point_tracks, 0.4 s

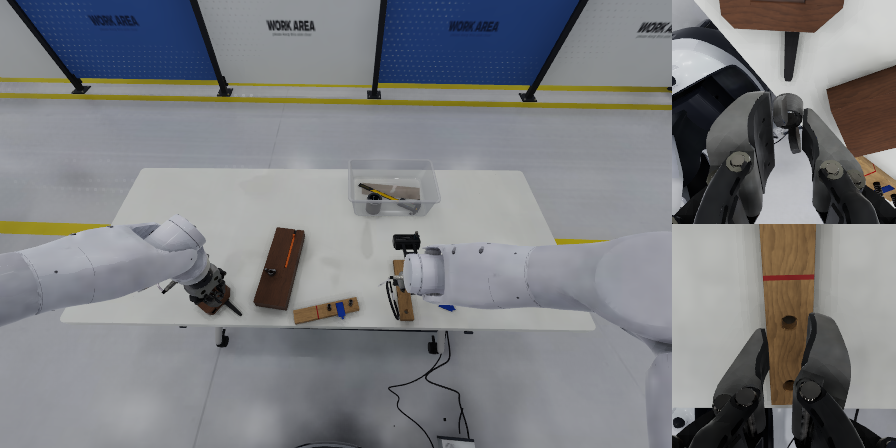R 194 164 790, 1 27 96, 100 1 -1, 24. L -301 180 727, 0 56 83, 53 -70 47, 17. Camera 808, -1 -56 -83
0: (418.1, 279.8, 0.674)
1: (398.4, 283.2, 0.790)
2: (414.3, 283.4, 0.790)
10: (198.8, 275.2, 0.628)
11: (222.8, 288.7, 0.736)
12: (212.3, 300.6, 0.718)

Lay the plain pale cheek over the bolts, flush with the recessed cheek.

0: (418.1, 280.3, 0.679)
1: (393.4, 283.5, 0.795)
2: (419.5, 283.8, 0.795)
10: (198.9, 275.3, 0.627)
11: (220.5, 291.4, 0.732)
12: (214.8, 297.9, 0.722)
